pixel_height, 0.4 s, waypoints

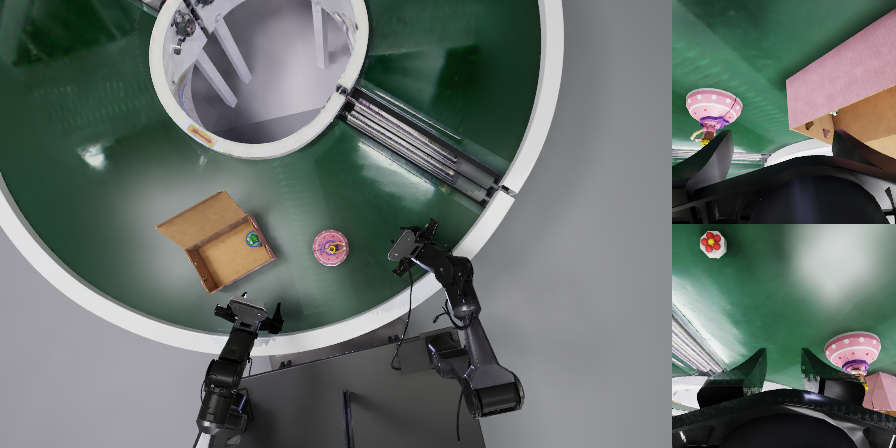R 173 1081 11, -37 87 33, -58 6 -81, 34. L -180 1033 -152, 14 76 63, -97 -4 26, 80. Camera 1189, 1 100 4, 100 -1 0

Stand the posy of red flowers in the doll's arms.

R421238095493496499501 L261303156500500500499
